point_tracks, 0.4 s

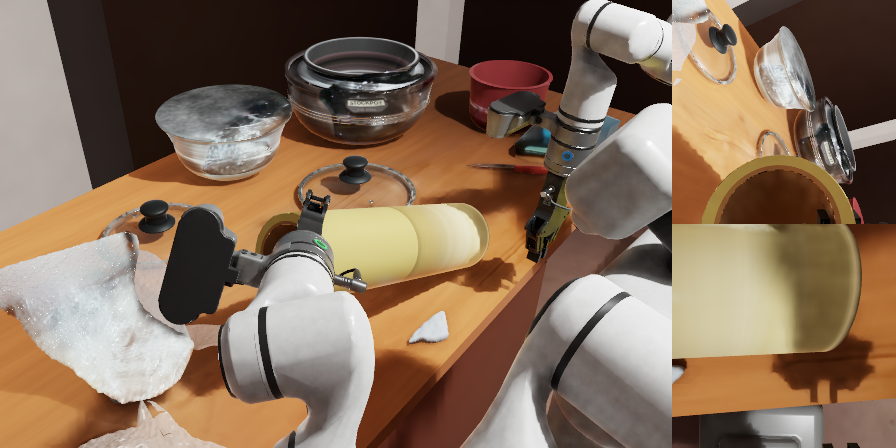R 293 41 947, -8 84 54, 68 -35 64, 13. L -30 -3 722, 0 -24 97, 30 -93 -23, 17. Camera 630, 0 -83 -55
0: (559.9, 180.0, 0.881)
1: (532.0, 256.5, 0.936)
2: (543.0, 247.9, 0.957)
10: (303.0, 251.4, 0.605)
11: (313.7, 205.9, 0.718)
12: (304.0, 236.6, 0.726)

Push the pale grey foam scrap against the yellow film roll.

0: (542.5, 201.5, 0.853)
1: (515.6, 279.5, 0.907)
2: (526.5, 270.5, 0.928)
10: (279.3, 304.8, 0.611)
11: (292.0, 246.6, 0.720)
12: (288.8, 262.9, 0.727)
